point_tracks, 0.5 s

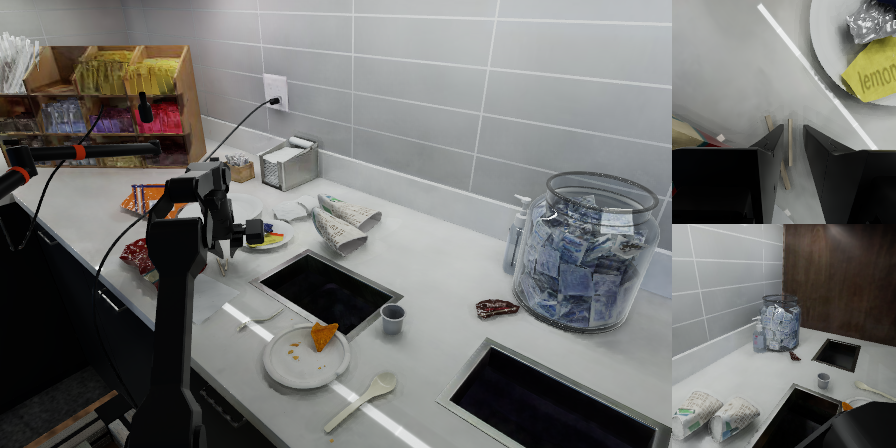R -259 72 1008, -3 68 73, 99 -8 12, 17. Camera 567, -1 -88 -48
0: (218.1, 219.6, 0.920)
1: (218.7, 255.2, 1.006)
2: (234.7, 253.7, 1.011)

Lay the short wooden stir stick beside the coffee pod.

0: (218.9, 222.1, 0.926)
1: (220.5, 257.1, 1.013)
2: (234.3, 255.9, 1.016)
